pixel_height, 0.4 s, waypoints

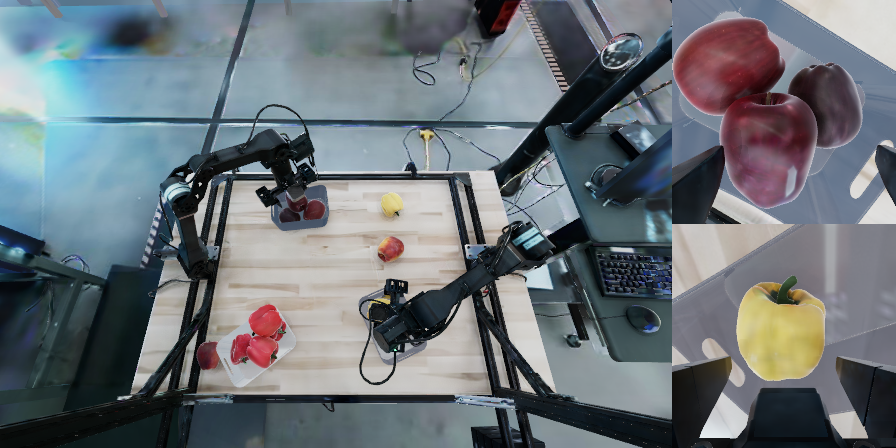R 134 853 109, -28 94 18, -12 15 -98, 80. L -153 808 467, 5 100 -8, -81 -1 -59, 80. Camera 932, -1 91 42, 100 1 0

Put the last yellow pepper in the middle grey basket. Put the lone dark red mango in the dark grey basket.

R389292130498512498501 L282230134495482504501
